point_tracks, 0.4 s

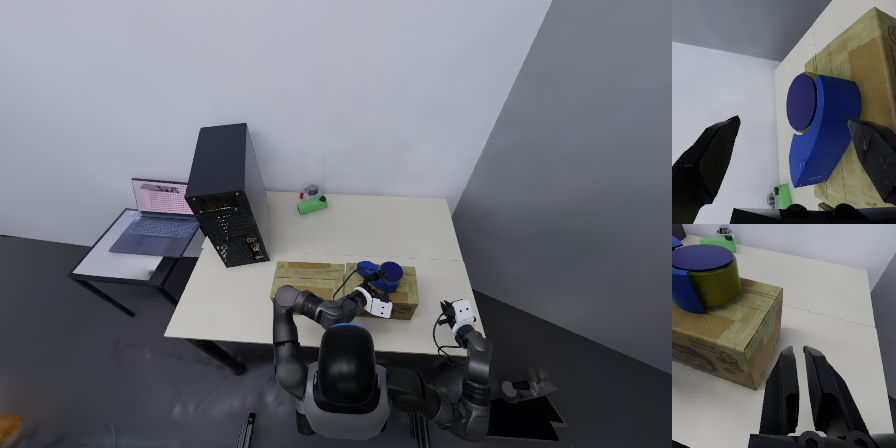R 346 255 876, -19 -45 87, 97 -24 9, 5. L 144 188 864, 69 -26 67, -7 90 42, 83. Camera 1055, -1 -64 -77
0: (467.4, 334.0, 0.771)
1: (440.8, 305.0, 0.874)
2: (448.1, 303.0, 0.877)
10: (357.5, 300.7, 0.783)
11: (379.5, 296.6, 0.886)
12: (384.2, 270.0, 0.842)

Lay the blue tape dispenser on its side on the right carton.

0: (467.4, 334.0, 0.771)
1: (440.9, 305.0, 0.874)
2: (448.0, 302.9, 0.877)
10: (357.8, 301.6, 0.784)
11: (379.8, 297.4, 0.886)
12: (384.6, 270.8, 0.842)
